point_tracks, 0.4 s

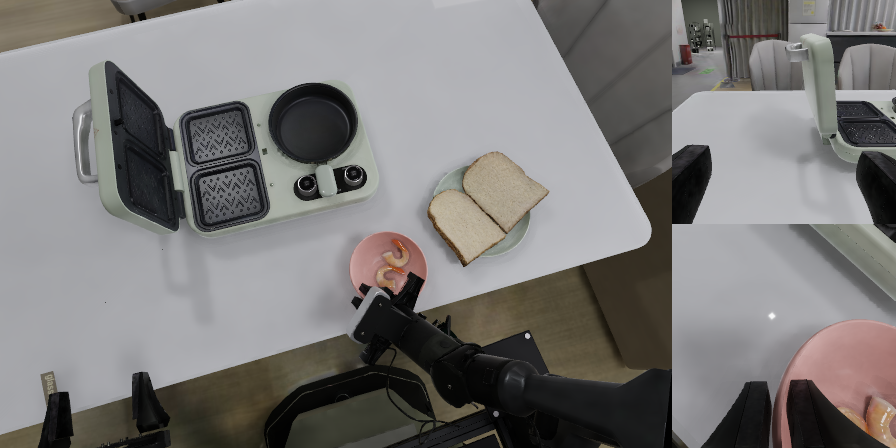R 47 123 713, -52 -31 79, 52 -86 1, 8. L -300 215 544, -23 -91 34, 97 -21 10, 83. Camera 763, -1 -31 -95
0: (411.9, 334.5, 0.618)
1: (360.0, 304.6, 0.713)
2: (368.5, 290.4, 0.713)
10: (105.5, 499.0, 0.503)
11: (142.0, 382.5, 0.549)
12: (58.7, 402.9, 0.538)

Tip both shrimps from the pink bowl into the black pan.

0: (411.3, 334.0, 0.617)
1: (360.7, 302.1, 0.712)
2: (366.9, 291.9, 0.712)
